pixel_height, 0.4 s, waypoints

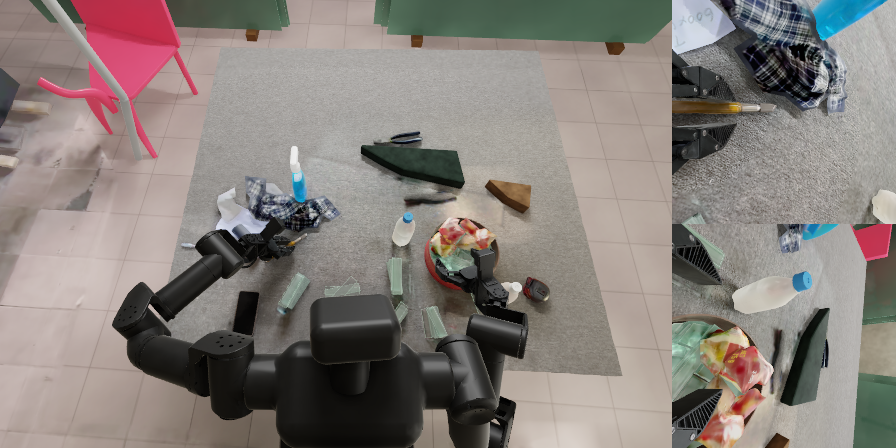R 347 1062 373, -22 58 78, 97 1 26, 108. L -187 1212 454, 47 81 34, 58 1 -81, 26. Camera 1238, -1 91 41, 100 2 0

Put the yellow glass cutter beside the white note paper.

L284246024499492500501
